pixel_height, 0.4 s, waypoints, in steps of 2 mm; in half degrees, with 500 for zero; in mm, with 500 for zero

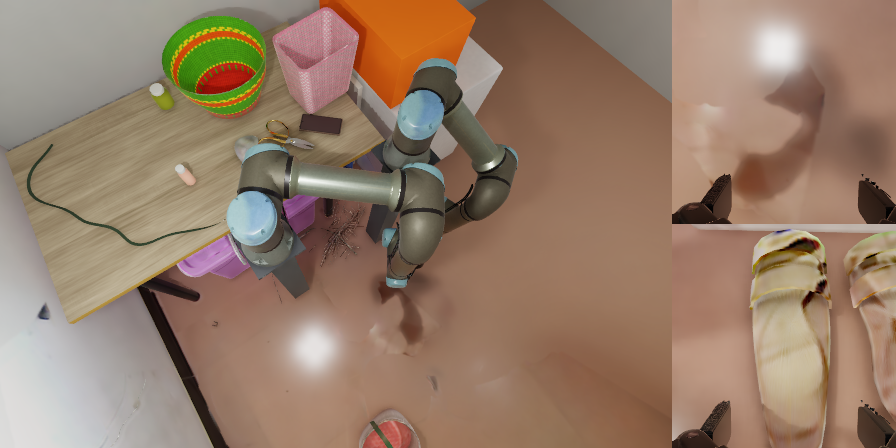R 514 1729 683, -27 88 39, 82 0 57, 88. L 324 1480 295, -3 96 -28, 55 25 80, 88. Camera 1777, 0 94 34, 100 0 0

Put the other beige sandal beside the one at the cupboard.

R433214040500500500500 L409275148500500500500
